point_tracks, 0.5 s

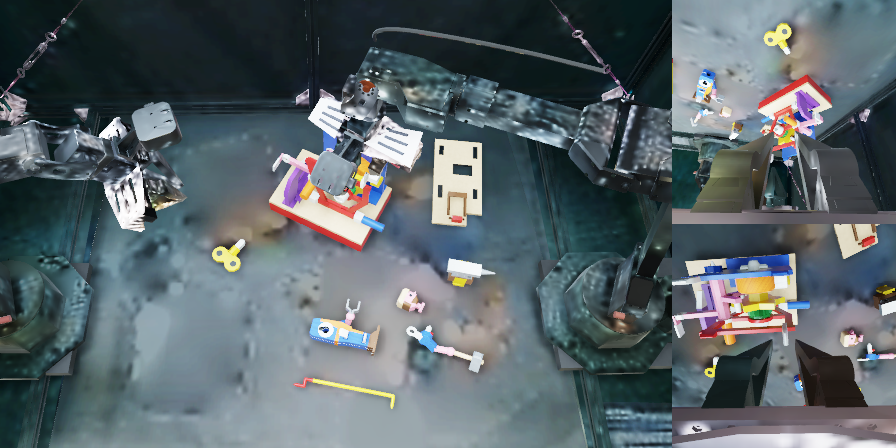R 43 -86 892, -1 46 89, 86 47 -23, 21. L -220 -47 835, 58 17 80, -36 -83 43, 18. Camera 961, 1 -45 -89
0: (370.5, 116.1, 0.786)
1: (353.2, 159.9, 0.897)
2: (377.3, 172.3, 0.888)
10: (100.8, 169.2, 0.739)
11: (174.3, 179.2, 0.843)
12: (181.0, 201.2, 0.827)

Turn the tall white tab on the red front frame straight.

0: (369.8, 121.8, 0.796)
1: (353.2, 164.5, 0.907)
2: (376.4, 176.4, 0.898)
10: (101.4, 169.7, 0.739)
11: (174.7, 180.2, 0.843)
12: (181.2, 201.8, 0.827)
